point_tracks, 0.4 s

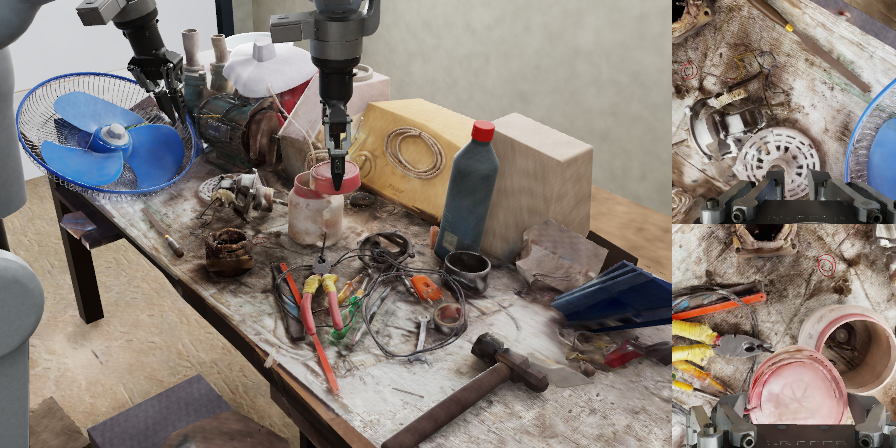R -1 -75 1092, 0 86 50, -7 -50 86, 77. L -265 -177 1203, 22 76 61, -91 -6 41, 19. Camera 627, 0 -86 -51
0: (335.7, 100.0, 1.031)
1: (337.8, 189.7, 1.050)
2: (333.5, 161.3, 1.134)
10: (151.1, 53.3, 1.130)
11: (168.7, 118.3, 1.210)
12: (187.6, 118.3, 1.195)

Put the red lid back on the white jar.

0: (323.5, 93.3, 1.059)
1: (327.2, 174.7, 1.095)
2: (322.0, 159.1, 1.144)
10: (151.2, 53.1, 1.130)
11: (169.1, 118.1, 1.210)
12: (187.4, 118.1, 1.195)
